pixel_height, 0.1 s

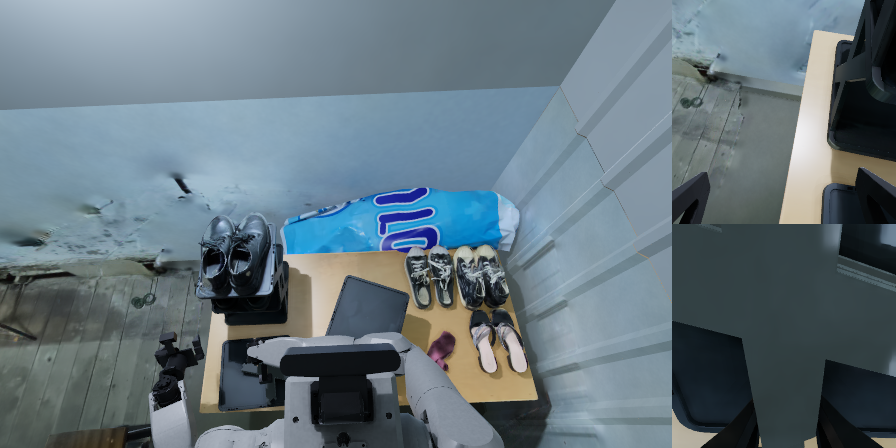R -271 1399 228, -2 99 15, -99 0 -14, 33. L -519 1222 232, -17 62 76, 97 -2 23, 89. Camera 1436, -1 87 48, 100 1 0

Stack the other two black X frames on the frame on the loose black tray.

R268353037499500501468 L184342214500500500500
